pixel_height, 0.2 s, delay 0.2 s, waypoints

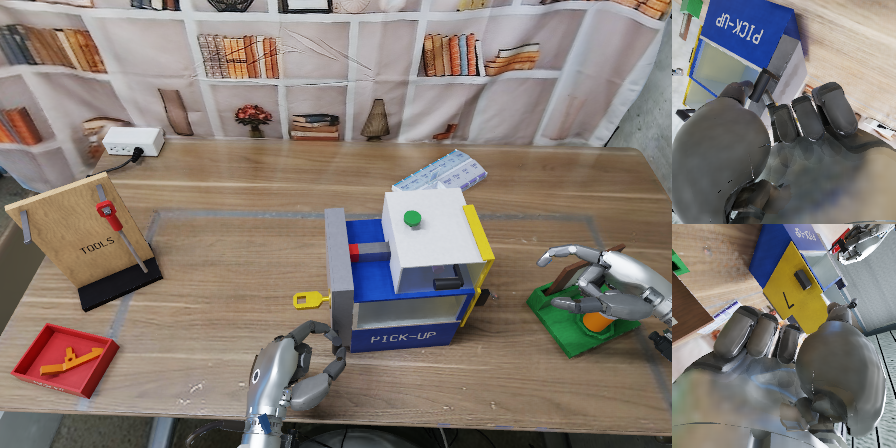R 333 572 339, -93 37 -1, 1 -1 -100, 58, tips -64 -122 239, -60 -192 240, -21 -135 138, -1 -137 134, 13 -143 127. L 4 656 280, 78 39 49, -53 0 85, 14, tips -60 154 215, -60 178 215, -33 154 123, -15 157 118, 1 164 112. Camera 789, 0 78 63, 100 0 0

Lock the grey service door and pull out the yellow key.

R553286215500501501502t500500500i500501500 L341344132500501500520t496492503i497507503
